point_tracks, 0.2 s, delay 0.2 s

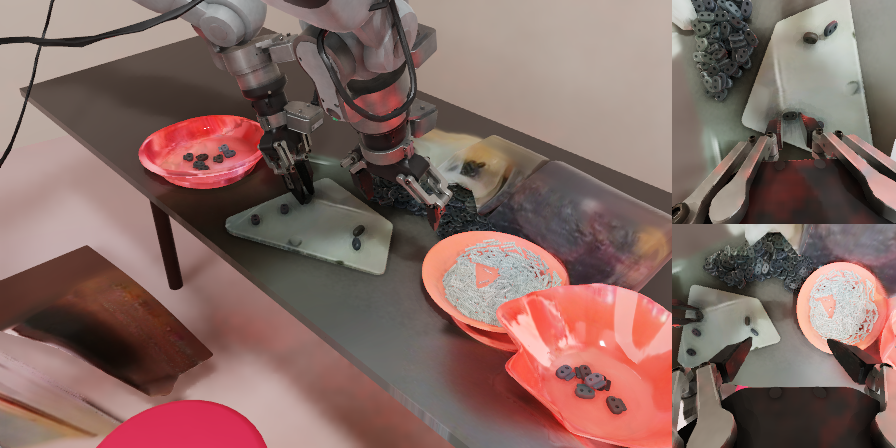R 84 -13 783, 22 59 78, 77 39 -51, 100. L -49 -48 978, 30 85 44, -47 53 -70, 22. Camera 573, 0 -80 -61
0: (387.5, 149.0, 0.689)
1: (364.4, 196.2, 0.813)
2: (442.1, 232.3, 0.752)
10: (279.1, 124.5, 0.925)
11: (298.2, 200.5, 0.963)
12: (311.8, 187.2, 0.993)

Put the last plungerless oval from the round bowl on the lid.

0: (387.3, 149.1, 0.689)
1: (364.2, 196.3, 0.813)
2: (442.2, 232.3, 0.752)
10: (278.5, 124.6, 0.924)
11: (295.9, 202.3, 0.958)
12: (312.9, 185.7, 0.995)
